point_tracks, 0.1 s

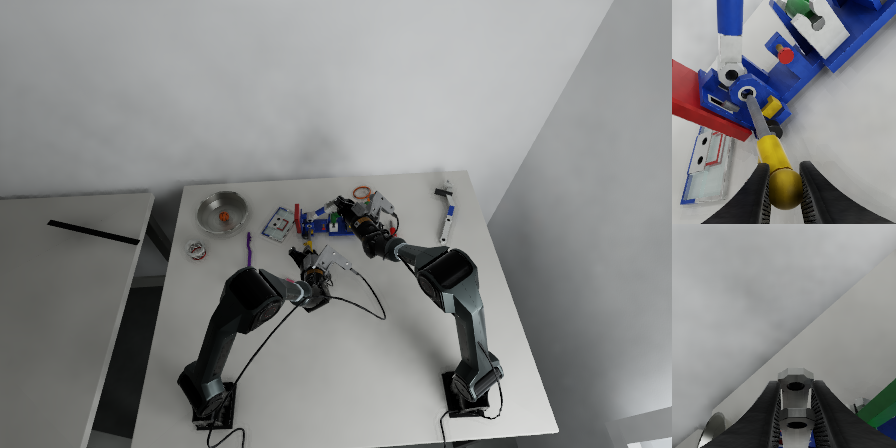R 17 -61 1129, -43 -50 75, 61 46 65, 20. L -79 84 1138, -9 -46 88, 72 59 38, 19. Camera 1029, -1 -57 -82
0: (361.0, 223.6, 1.039)
1: (337.5, 199.8, 1.117)
2: (345.6, 206.5, 1.142)
10: (310.8, 275.7, 1.032)
11: (314.2, 256.0, 1.146)
12: (304.4, 248.7, 1.131)

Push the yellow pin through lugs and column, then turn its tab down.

0: (362.1, 227.3, 1.042)
1: (340.9, 203.7, 1.123)
2: (345.0, 206.8, 1.137)
10: (310.8, 275.7, 1.032)
11: (311.8, 254.3, 1.142)
12: (306.8, 250.5, 1.135)
